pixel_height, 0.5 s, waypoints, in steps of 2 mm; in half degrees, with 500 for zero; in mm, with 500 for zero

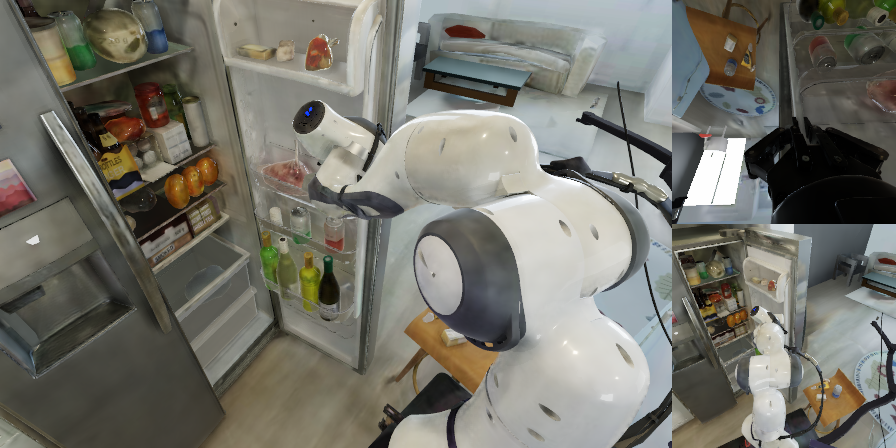R 73 545 793, 35 77 53, -82 -1 57, 16. Camera 1756, 0 66 75, 100 0 0

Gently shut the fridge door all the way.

R336197607500523498484
